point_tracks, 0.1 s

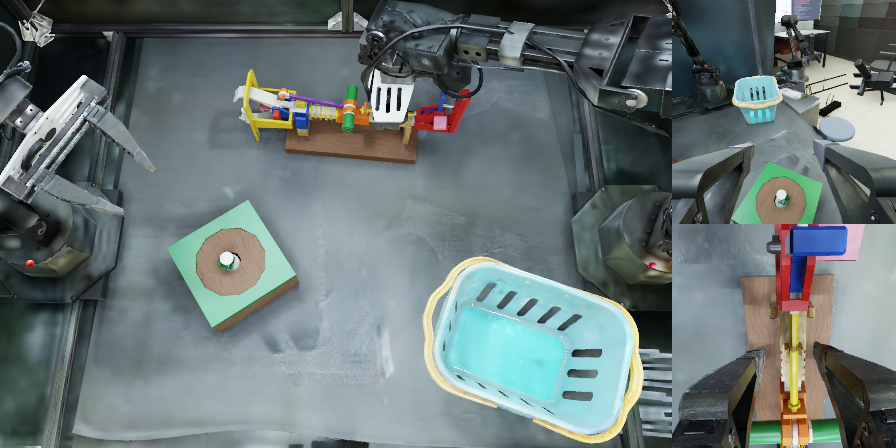R 92 -182 882, 16 32 93, -10 95 -31, 36. L -232 -43 609, 83 55 8, -52 82 -24, 52. Camera 862, -2 -32 -95
0: (386.6, 70.1, 0.770)
1: (393.1, 98.3, 0.890)
2: (390.7, 128.3, 0.873)
10: (38.3, 126.4, 0.600)
11: (111.2, 211.9, 0.601)
12: (149.9, 161.2, 0.618)

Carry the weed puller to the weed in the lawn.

0: (388.5, 76.5, 0.781)
1: (395.5, 104.0, 0.901)
2: (393.3, 133.6, 0.884)
10: (44.1, 122.9, 0.605)
11: (115.6, 207.7, 0.603)
12: (154.7, 157.6, 0.623)
